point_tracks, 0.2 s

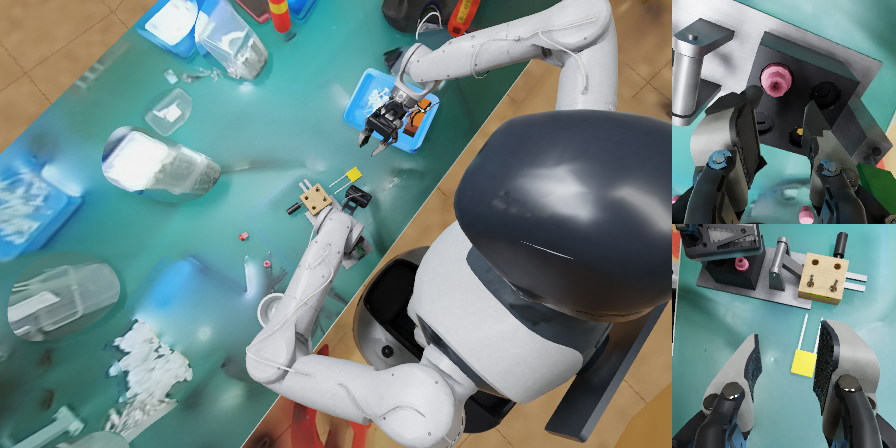R 87 -203 1000, -53 73 43, -77 -63 12, 35. L 34 20 1103, 11 3 99, 85 51 -11, 24. Camera 1179, 1 -20 -98
0: (394.4, 111.2, 0.948)
1: (376.0, 155.5, 0.997)
2: (360.1, 143.2, 1.004)
10: (343.8, 230.1, 0.983)
11: (353.6, 234.3, 1.100)
12: (341.0, 226.9, 1.105)

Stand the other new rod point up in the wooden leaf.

0: (394.4, 111.2, 0.948)
1: (375.9, 155.5, 0.997)
2: (360.1, 143.2, 1.004)
10: (337.4, 240.2, 0.951)
11: (346.5, 247.0, 1.067)
12: (334.6, 237.7, 1.072)
